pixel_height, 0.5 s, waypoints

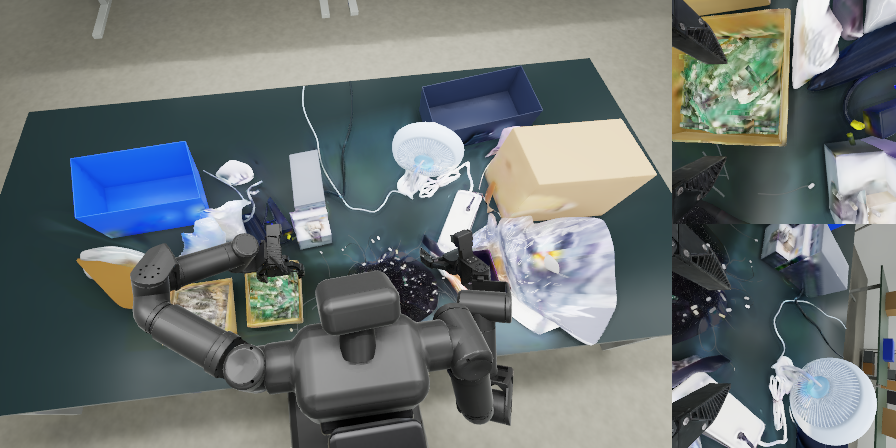R 302 1135 512, -33 59 74, 92 2 40, 108. L -208 1255 426, 1 100 1, 99 -1 12, 108. Camera 1351, -2 89 45, 100 2 0

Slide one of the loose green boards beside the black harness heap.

L284280092499500500460
